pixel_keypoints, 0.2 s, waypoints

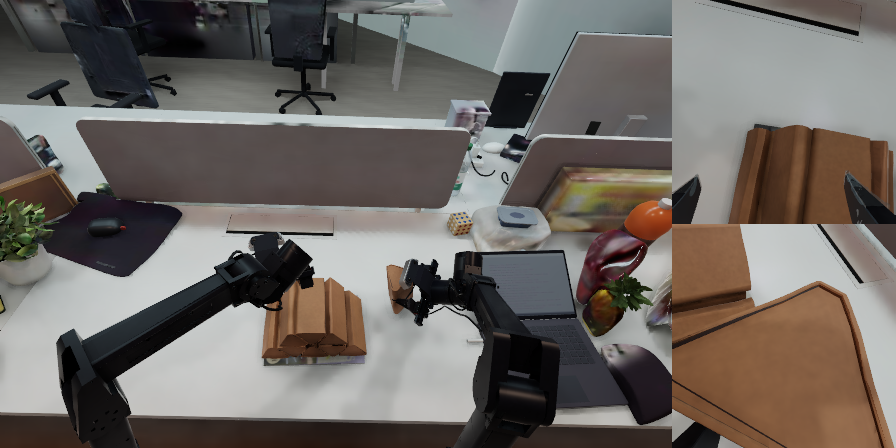R 170 173 882, -71 9 70, 39 -78 50, 61. L -136 127 785, -9 6 99, 97 -22 10, 84. Camera 878, 3 -69 -72

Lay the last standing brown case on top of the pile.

R602596484557611495562578479 L422579501453560501407582500
